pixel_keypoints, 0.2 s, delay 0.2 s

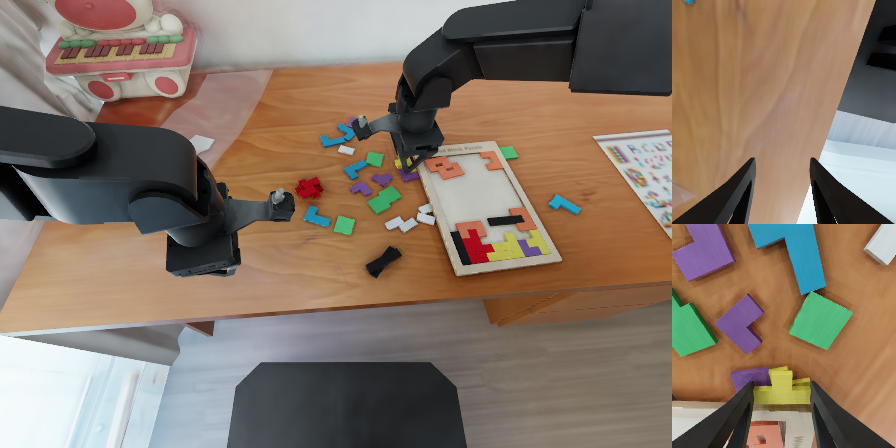R 131 -124 567, 0 51 86, -18 -85 50, 43. L -149 44 403, 1 50 87, 24 84 -48, 41. Base. Camera 449, 0 -50 -87

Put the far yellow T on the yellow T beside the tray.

R584323501574420504565387498 L351476500392582497389517502 B500500500
